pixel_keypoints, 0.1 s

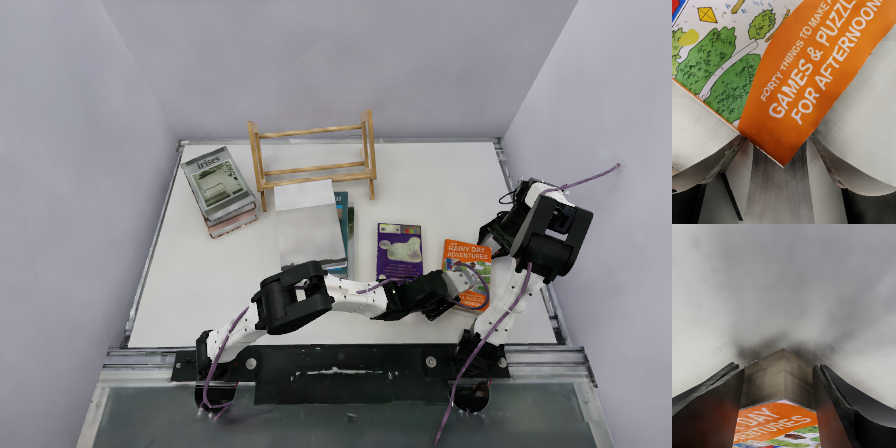R 442 76 1051, -6 54 84, 57 71 -41, 43. L 280 200 968, 76 0 64, 40 78 -48, 37. Camera 956, 0 -52 -85

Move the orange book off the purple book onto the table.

R670507501641528501662557493 L575622496607625501597601497
